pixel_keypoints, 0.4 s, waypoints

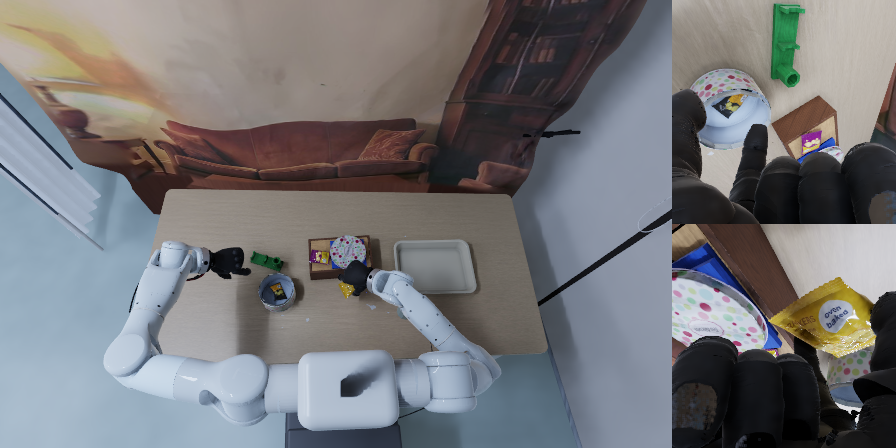R 62 218 1364, -27 66 70, 56 70 -44, 54, tips -6 -115 196, -2 -181 199, -6 -135 119, 4 -134 105, 26 -135 103. L -344 164 1309, -3 58 81, 94 -26 22, 47, tips 5 124 196, 13 183 194, -2 143 106, 14 142 90, 39 133 86. Camera 1410, 0 -50 -87

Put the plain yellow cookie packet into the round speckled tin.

R511562500497582497508601502t500500500i499499500 L396543500413565501392575499t500500500i500500500
